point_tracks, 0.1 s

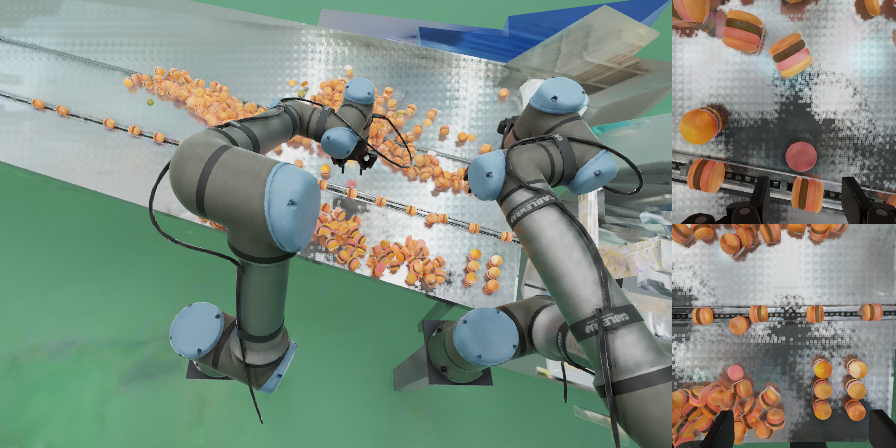R 369 -69 894, -1 47 89, 95 28 -14, 88. L 50 -166 1144, -1 46 89, 99 12 -5, 51. Camera 999, 1 -47 -88
0: (510.0, 165.3, 0.788)
1: (466.6, 189.4, 0.902)
2: (511.5, 201.5, 0.887)
10: (354.1, 144.8, 1.038)
11: (363.5, 171.5, 1.142)
12: (340.8, 169.0, 1.146)

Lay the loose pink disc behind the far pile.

0: (510.1, 165.4, 0.788)
1: (466.6, 189.4, 0.902)
2: (511.5, 201.6, 0.887)
10: (353.9, 147.9, 1.049)
11: (363.3, 174.1, 1.154)
12: (340.6, 171.6, 1.157)
